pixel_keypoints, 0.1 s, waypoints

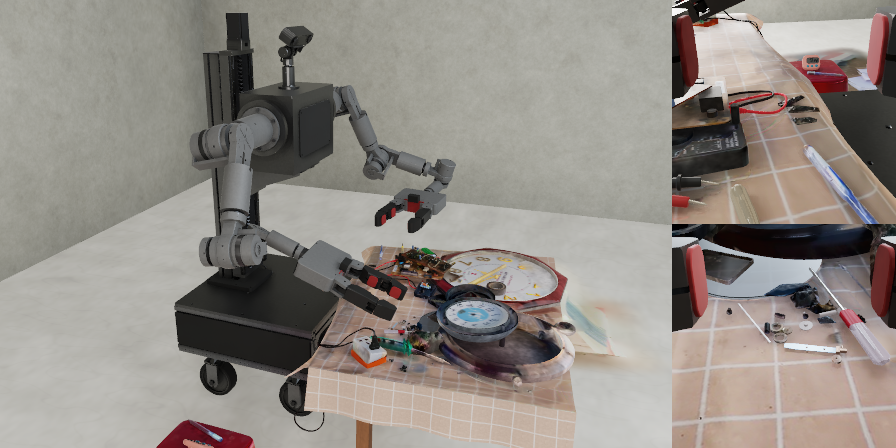R 165 218 1715, 88 44 -17, -34 34 -88, 106. L 206 -2 2156, -50 37 -78, -86 -13 49, 106. Base. Camera 861, 0 -94 -34

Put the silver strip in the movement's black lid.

R526583506570601498552632498 L572481500543496499573501501
